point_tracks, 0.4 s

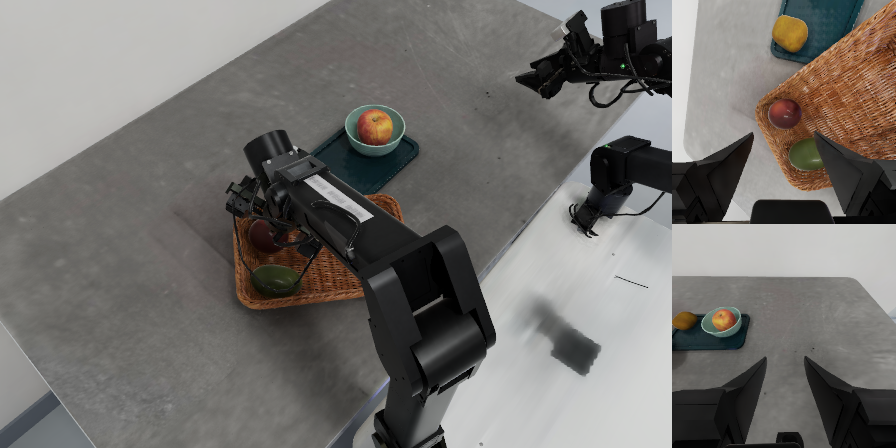R 359 -280 980, -59 -12 80, 68 -60 42, 48. L -100 4 846, -25 19 95, 85 51 12, 79. Camera 814, 0 -58 -81
0: (592.8, 65.4, 0.885)
1: (519.6, 81.9, 0.966)
2: (539.1, 64.3, 0.994)
10: (285.7, 210.2, 0.732)
11: (300.2, 242.0, 0.852)
12: (246.5, 210.6, 0.840)

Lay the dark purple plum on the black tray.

0: (592.8, 65.3, 0.885)
1: (519.6, 81.9, 0.966)
2: (539.1, 64.3, 0.994)
10: (284.9, 211.8, 0.744)
11: (300.4, 242.8, 0.864)
12: (247.6, 211.8, 0.853)
